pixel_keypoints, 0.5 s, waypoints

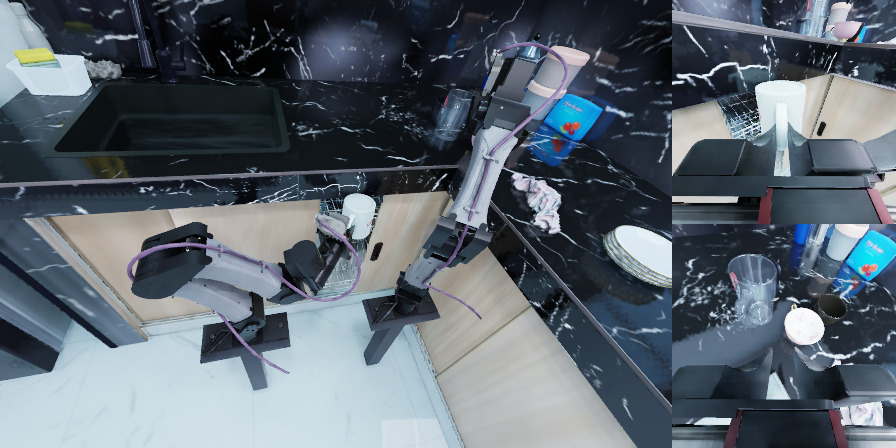R 380 -260 735, 31 -39 87, 95 20 -25, 34. L 36 8 739, 47 -75 47, 88 36 -31, 13. Camera 416, 11 -68 -72

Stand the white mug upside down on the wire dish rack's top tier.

R649363519630358521655360516 L490570530515520532509515525
